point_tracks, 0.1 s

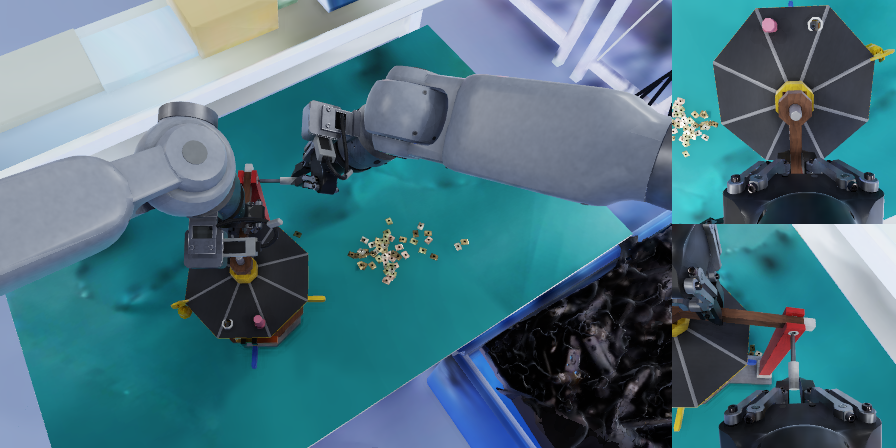R -68 -73 778, -51 16 84, 0 -98 19, 11. L -144 12 746, 0 23 97, -100 1 0, 12. Camera 906, 0 -45 -89
0: (331.3, 159.8, 0.677)
1: (294.7, 189.2, 0.775)
2: (294.9, 170.8, 0.781)
10: (227.8, 212.0, 0.629)
11: (234.8, 231.5, 0.746)
12: (254.8, 231.2, 0.746)

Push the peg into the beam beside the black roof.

0: (327.3, 159.5, 0.677)
1: (291.2, 185.6, 0.777)
2: (291.3, 173.8, 0.780)
10: (227.9, 211.9, 0.629)
11: (238.6, 231.5, 0.746)
12: (251.3, 231.3, 0.746)
